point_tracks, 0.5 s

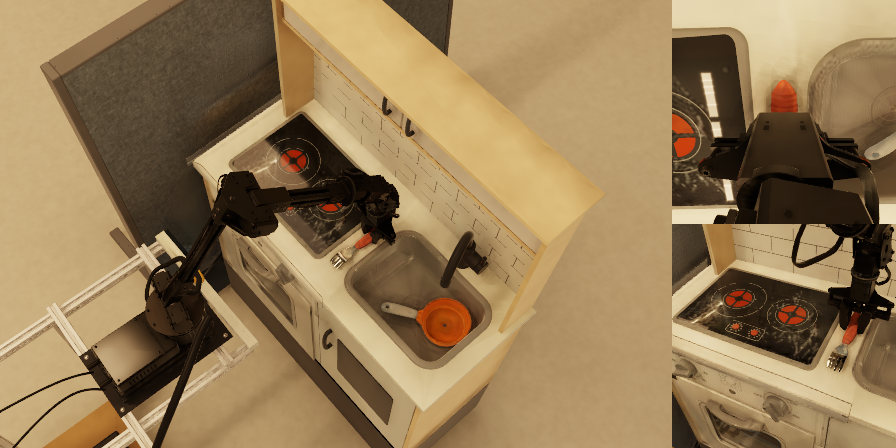R 71 15 1539, 1 46 89, 64 68 -36, 20. Camera 1390, 0 -46 -89
0: (376.7, 200.7, 1.433)
1: (367.3, 224.9, 1.546)
2: (381.7, 239.8, 1.532)

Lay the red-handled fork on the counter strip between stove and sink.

0: (377.1, 193.0, 1.410)
1: (363.9, 213.9, 1.527)
2: (386.1, 236.6, 1.506)
